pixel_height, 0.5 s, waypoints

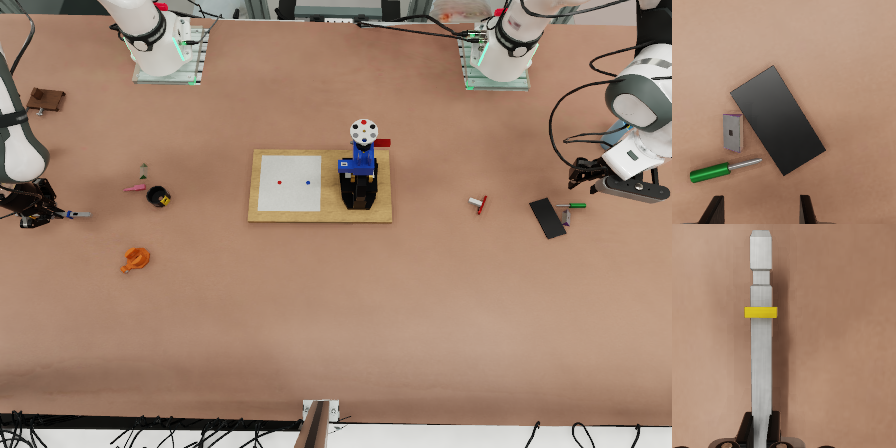R -727 891 330, 1 100 1, 2 -1 100, 12. L 601 803 368, -1 100 0, -97 -1 26, 50. Camera 936, 0 95 32, 100 0 0

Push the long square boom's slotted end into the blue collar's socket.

R057212049500502501488 L583187133500500500499
